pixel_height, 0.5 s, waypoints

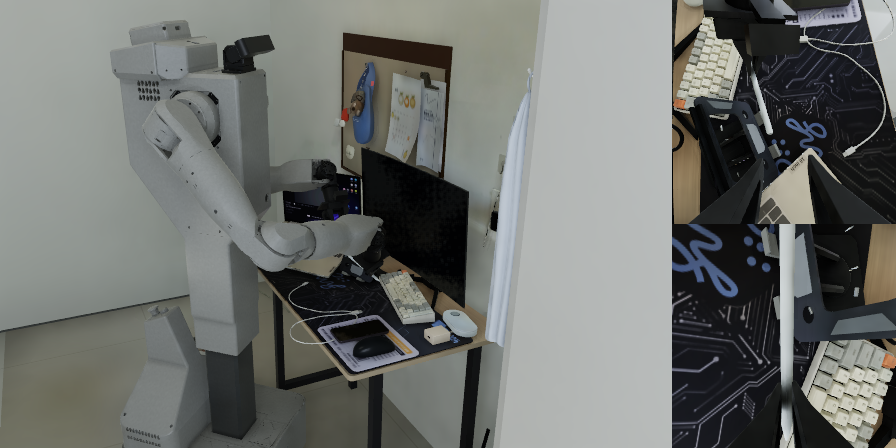R 114 853 1872, 0 87 49, 79 -31 54, 8. L 11 742 1989, 21 79 -57, -94 0 -35, 35. Camera 936, 0 34 94, 100 0 0

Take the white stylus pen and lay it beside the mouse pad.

R374279119505525459492 L353245177501499501501
